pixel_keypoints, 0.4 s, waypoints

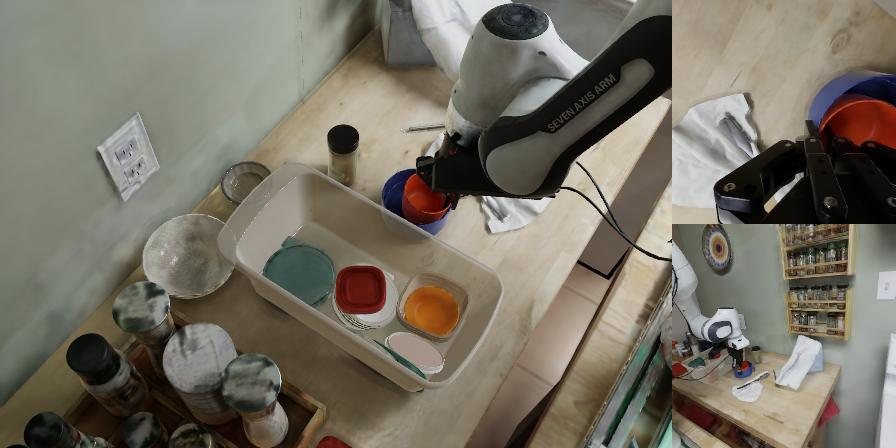R 174 -37 989, -7 53 84, -100 -10 -2, 8. Camera 869, 0 -52 -85

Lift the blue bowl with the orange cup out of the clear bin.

R628388507624462508594459507
